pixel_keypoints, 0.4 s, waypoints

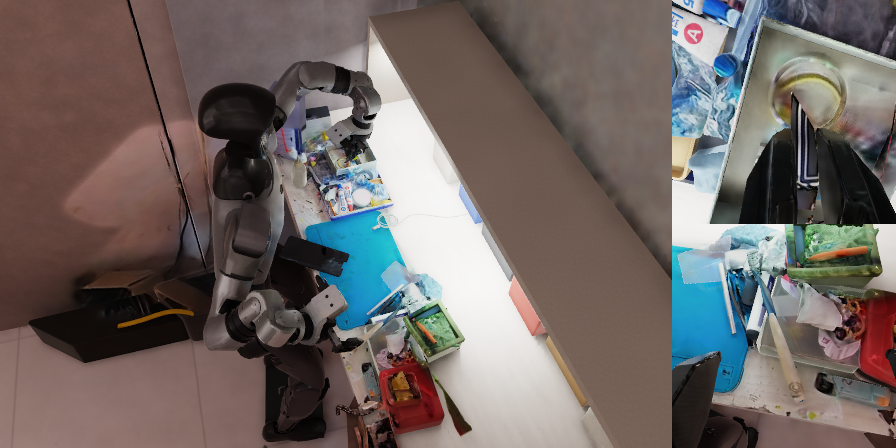R 23 191 1179, 72 7 70, 46 70 -55, 81. L 36 -176 1580, -25 63 73, -57 -71 42, 10. Camera 1196, 0 -62 -78

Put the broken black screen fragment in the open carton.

R465653500500618500525681500 L528345500513394499517401502
